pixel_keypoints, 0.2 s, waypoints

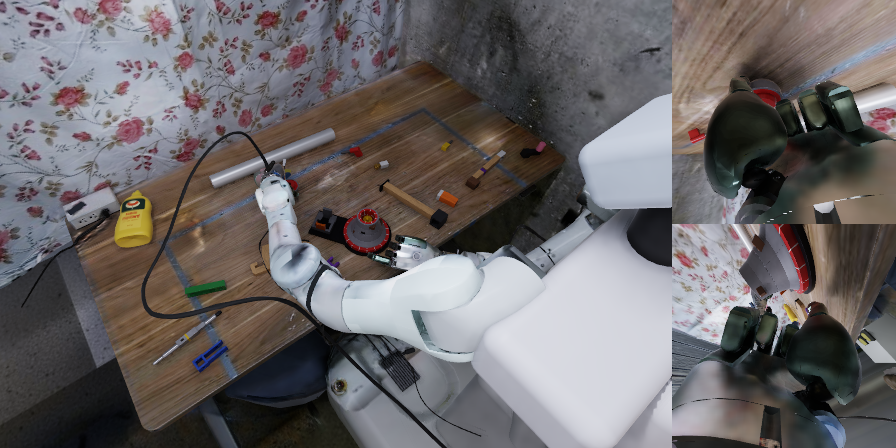R 109 91 1112, -75 16 64, 64 39 66, 33, tips 41 -135 244, 42 -179 244, 37 -138 147, 59 -137 142, 72 -143 123. L -151 -108 1297, 21 43 88, -62 -64 46, 56, tips -38 140 233, -37 210 231, -9 153 138, 12 156 132, 27 165 118. Camera 1002, 0 -59 -81

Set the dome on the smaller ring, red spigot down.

R578542500533544498546556502t500499500i500501500 L440418499450444492456453507r500500500
